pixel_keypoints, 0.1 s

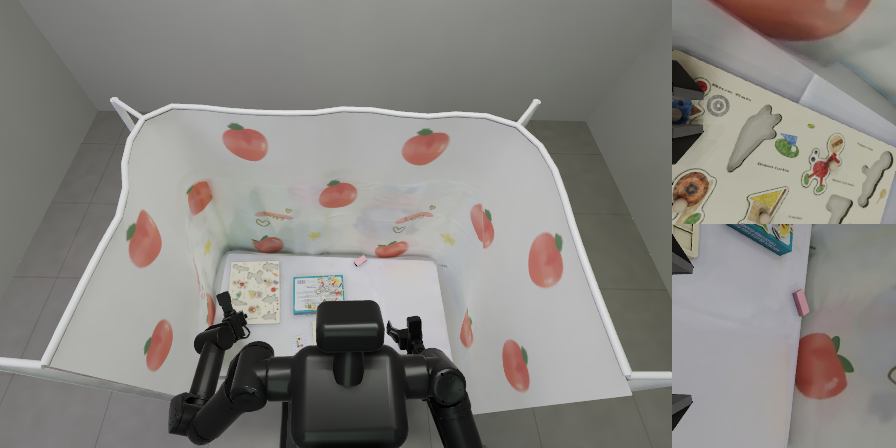R 248 374 1354, -14 -39 91, 99 -12 10, 86. L -415 387 1473, -21 7 97, 91 -36 22, 20. Camera 1499, 1 -51 -86

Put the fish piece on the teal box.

R574677500550648500578642500 L401646502405636500400640503
